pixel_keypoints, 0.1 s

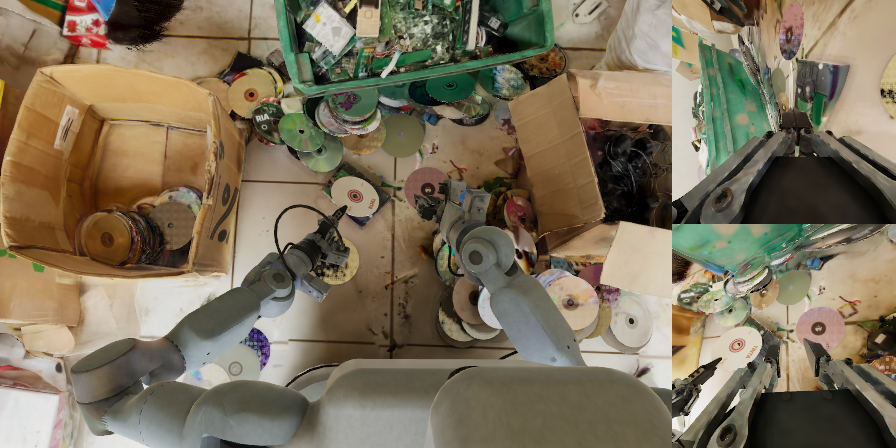R 199 -62 1243, -25 -38 89, 95 6 30, 31. L 20 -36 1268, 51 -60 61, -28 56 78, 1. Camera 1347, -1 -18 -98

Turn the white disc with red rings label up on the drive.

R609488500577459501595461499 L479522518504479515506473519
